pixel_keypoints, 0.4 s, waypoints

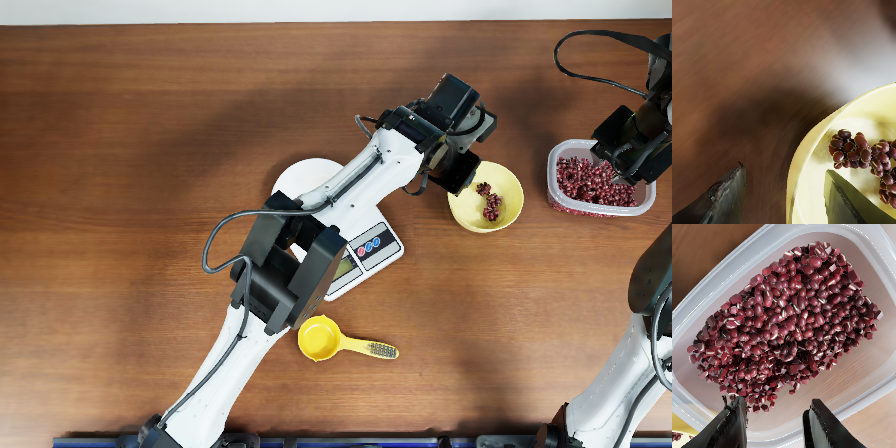R 405 -83 874, 2 32 95, 67 70 -25, 25. L 200 -83 955, 48 14 87, 70 53 -48, 42. Camera 908, -1 -34 -94

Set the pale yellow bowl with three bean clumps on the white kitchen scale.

R811358484759398487786432486 L599399499640442498608411501
